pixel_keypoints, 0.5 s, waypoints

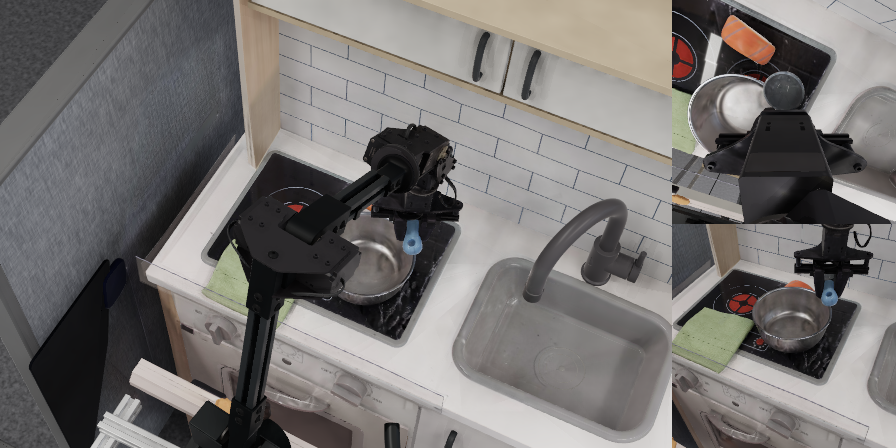R 91 6 1247, -2 55 83, 100 5 -1, 18. Camera 1190, 2 -55 -83

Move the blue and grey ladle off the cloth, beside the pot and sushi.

R612416539594499538609506535
